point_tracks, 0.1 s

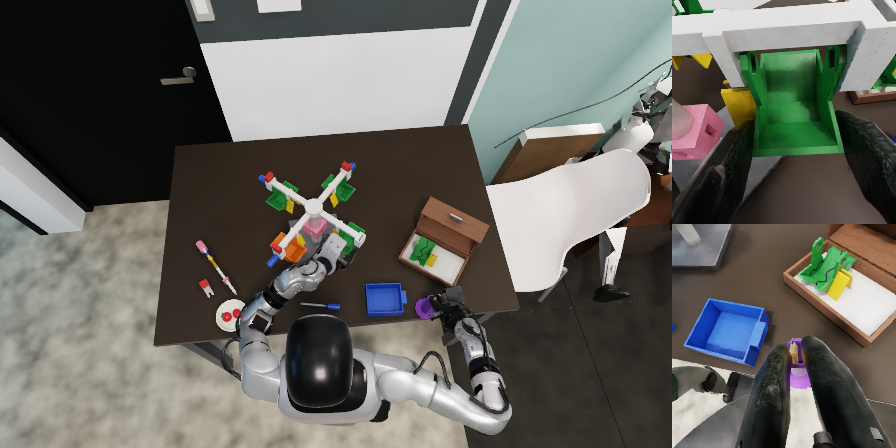R 268 206 1101, -29 -33 90, 92 -35 17, 7. L 20 63 1135, 49 -40 77, 81 52 -25, 52. Camera 1198, 1 -45 -89
0: (460.7, 324.7, 0.994)
1: (431.1, 302.1, 1.099)
2: (439.9, 298.3, 1.104)
10: (320.6, 267.4, 1.042)
11: (353.9, 253.7, 1.126)
12: (332.7, 239.8, 1.144)

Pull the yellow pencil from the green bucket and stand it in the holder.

0: (460.9, 324.9, 0.995)
1: (432.7, 302.0, 1.102)
2: (439.2, 299.2, 1.105)
10: (320.5, 267.5, 1.042)
11: (347.7, 249.7, 1.131)
12: (338.6, 243.8, 1.139)
